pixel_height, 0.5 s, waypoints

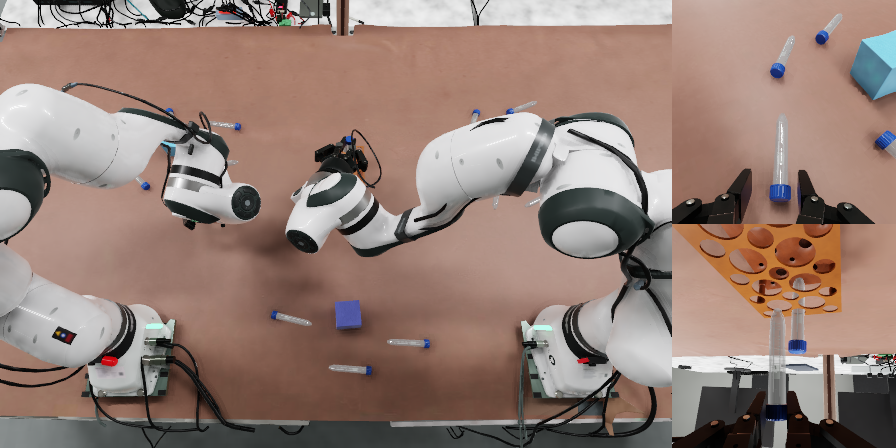R 23 879 540, 26 42 87, -96 6 26, 20. L -393 996 421, -59 74 31, 47 1 88, 42. Camera 1045, -1 94 35, 100 1 0

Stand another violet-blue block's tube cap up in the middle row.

R346144158504498503480 L196207026501498500501
